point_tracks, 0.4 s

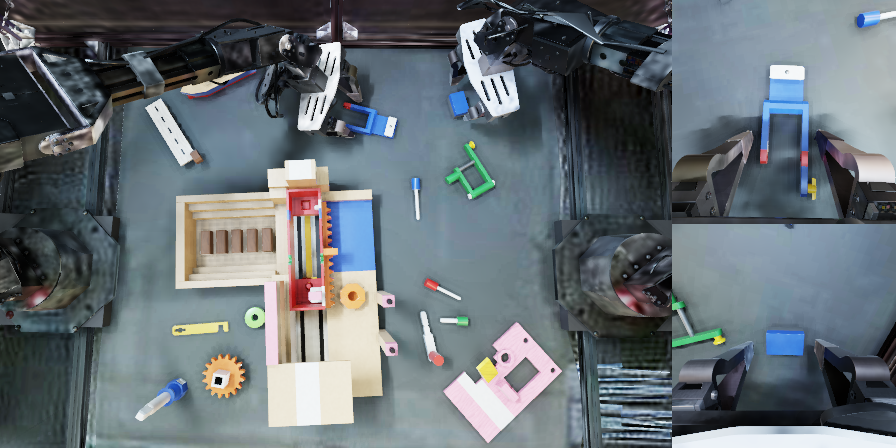R 222 -220 680, 0 13 99, -28 -95 13, 60. L 30 -196 714, 49 22 84, -22 97 -12, 61. Camera 699, 0 -12 -99
0: (491.4, 58.1, 0.561)
1: (471.8, 117.7, 0.675)
2: (457.1, 75.4, 0.685)
10: (317.8, 81.1, 0.613)
11: (347.7, 136.9, 0.709)
12: (357.4, 95.3, 0.719)

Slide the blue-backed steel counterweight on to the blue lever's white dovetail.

0: (491.5, 58.0, 0.561)
1: (471.9, 118.0, 0.674)
2: (457.0, 75.2, 0.685)
10: (317.6, 81.1, 0.613)
11: (350.9, 122.2, 0.713)
12: (353.7, 110.0, 0.716)
